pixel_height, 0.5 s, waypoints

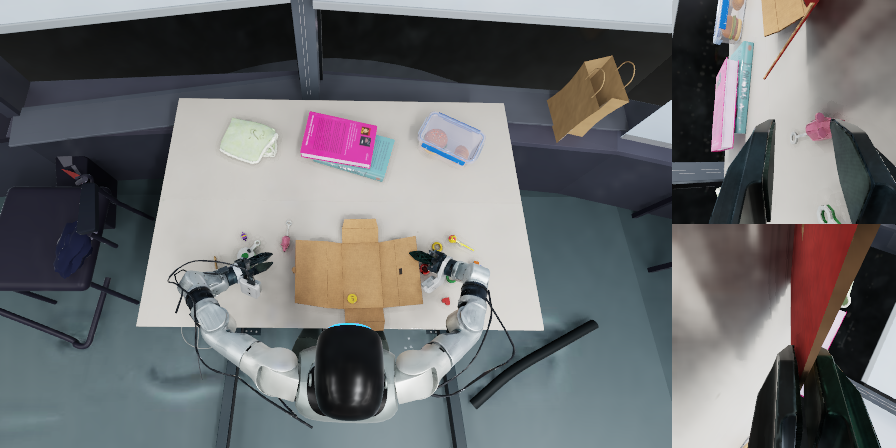R 243 1023 266, -77 45 46, -51 -86 0, 2. L -180 994 242, 81 35 48, -10 88 -47, 29. Camera 1079, 1 94 33, 100 -1 0

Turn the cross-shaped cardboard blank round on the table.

R413258055500511500498 L268257092484461476501
